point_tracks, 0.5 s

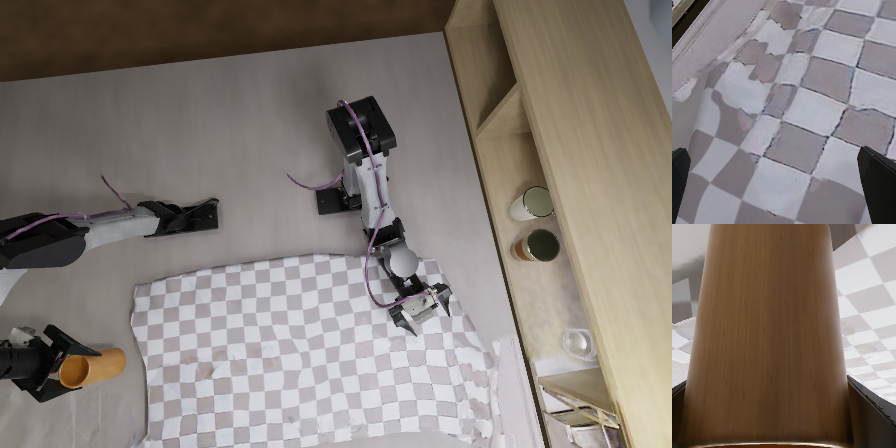R -561 322 740, 27 35 90, 41 -88 22, 71. L 220 229 772, 53 85 -5, -84 53 4, 86. Camera 907, 0 -22 -97
0: (23.5, 371.8, 0.632)
1: (71.5, 389.4, 0.730)
2: (95.3, 349.1, 0.750)
10: (403.0, 278.4, 0.777)
11: (411.4, 334.5, 0.774)
12: (450.7, 310.6, 0.770)

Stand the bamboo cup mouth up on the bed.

0: (9.9, 369.7, 0.655)
1: (60.4, 375.5, 0.761)
2: (75.2, 356.1, 0.770)
10: (413.7, 262.2, 0.802)
11: (436.1, 311.9, 0.802)
12: (464.9, 278.6, 0.806)
